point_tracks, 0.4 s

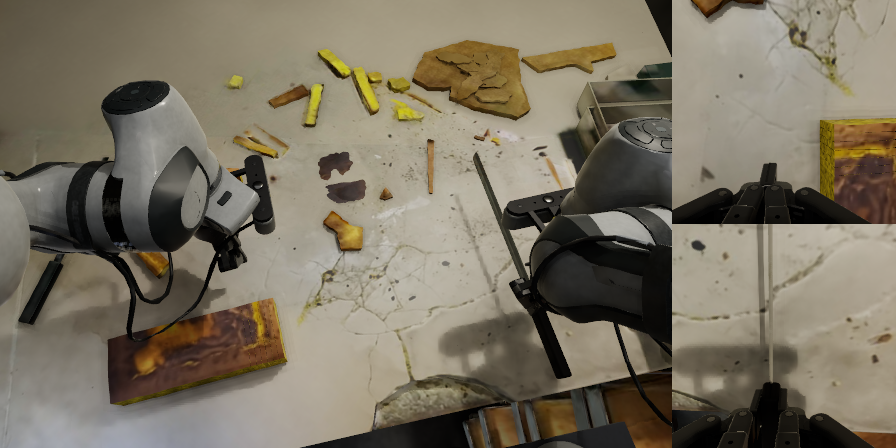R 317 128 687, 4 61 80, 97 -21 11, 17. L -164 57 738, 12 54 83, 24 80 -55, 0. Camera 772, 0 -43 -90
0: (566.8, 265.0, 0.592)
1: (526.9, 308.2, 0.685)
2: (548.5, 302.7, 0.689)
10: (213.8, 218.9, 0.639)
11: (239.7, 263.0, 0.733)
12: (238.3, 252.8, 0.744)

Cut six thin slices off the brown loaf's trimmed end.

0: (483.5, 284.4, 0.578)
1: (459.7, 323.4, 0.673)
2: (472.1, 320.2, 0.675)
10: (113.6, 285.1, 0.587)
11: (161.6, 325.3, 0.676)
12: (161.6, 313.6, 0.689)
